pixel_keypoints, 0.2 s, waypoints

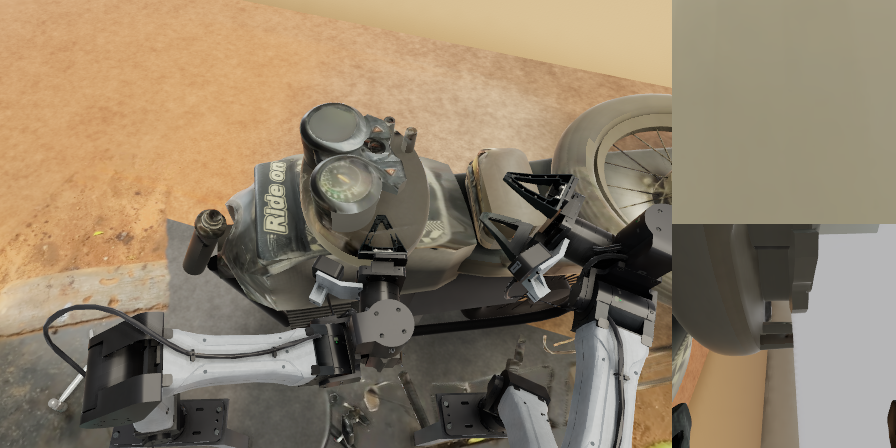R 238 -31 597, -83 -49 28, 2 -52 -86, 98. L 67 20 649, 4 -86 51, 0 -51 -86, 78. Camera 632, 1 -51 -86

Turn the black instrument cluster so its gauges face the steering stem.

R745529500650498497678432504 L543635519544513546539539491
